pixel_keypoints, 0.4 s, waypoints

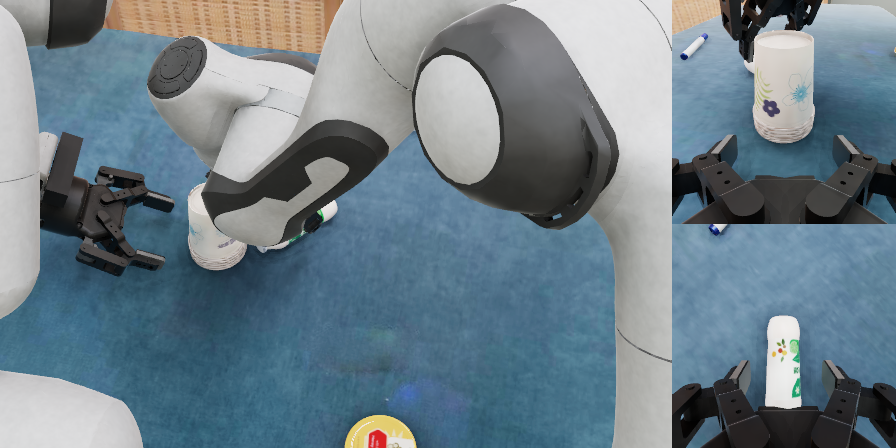R -53 -23 1069, 30 38 88, 62 63 -48, 64. L -222 12 1076, 89 28 35, -1 79 -61, 85. Camera 892, 0 -61 -79

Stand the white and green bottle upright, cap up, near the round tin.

R431432531454475518474506537 L236473500
